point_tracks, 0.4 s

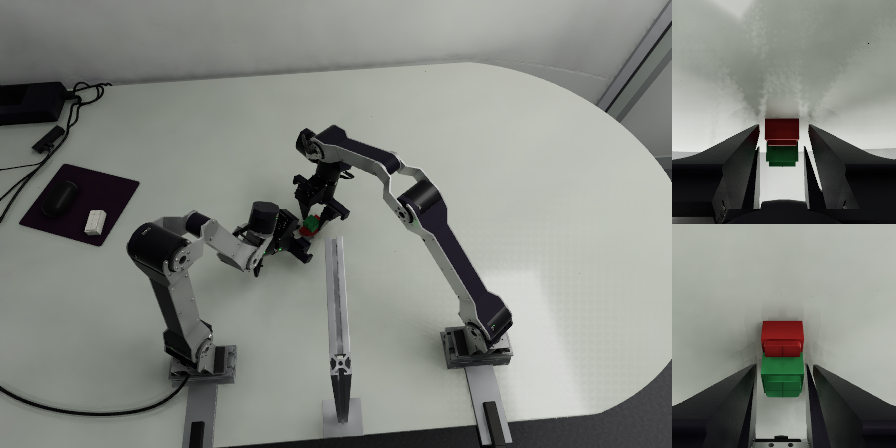R -58 -6 1023, -26 73 63, 74 57 -35, 48. L -81 23 1029, 51 -14 85, -74 -57 35, 48. Camera 913, -2 -51 -86
0: (324.6, 183.5, 0.948)
1: (303.1, 214.0, 1.035)
2: (322.8, 229.3, 1.011)
10: (273.3, 241.6, 0.928)
11: (294.3, 225.5, 1.041)
12: (313.5, 241.2, 1.017)

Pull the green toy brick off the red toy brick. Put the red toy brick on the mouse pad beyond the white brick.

0: (324.6, 183.5, 0.948)
1: (309.4, 218.9, 1.027)
2: (316.3, 224.3, 1.019)
10: (274.1, 240.8, 0.929)
11: (300.8, 229.6, 1.035)
12: (307.7, 235.1, 1.027)
